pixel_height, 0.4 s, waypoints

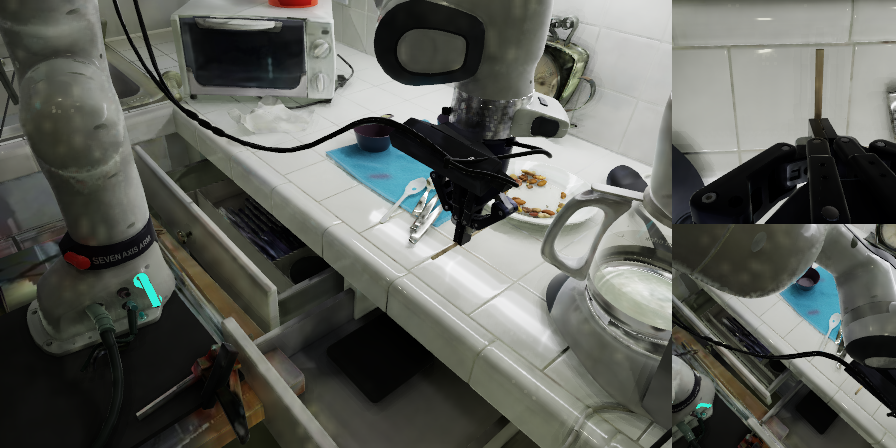R 180 425 542, 1 100 1, -62 0 79, 4. Camera 691, 0 60 80, 100 -1 0

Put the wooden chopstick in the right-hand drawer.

R421268279499550501496
